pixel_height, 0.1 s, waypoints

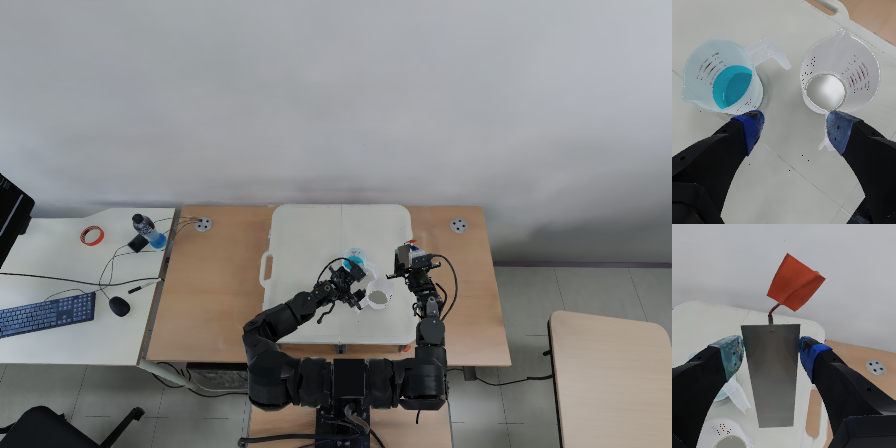R 197 1120 527, -24 20 95, 97 1 25, 44. L 56 1229 456, 52 74 43, 58 6 -81, 51. Camera 1365, -1 88 48, 100 1 0

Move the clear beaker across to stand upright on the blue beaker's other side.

R404249246500500500487 L358291139496503500503
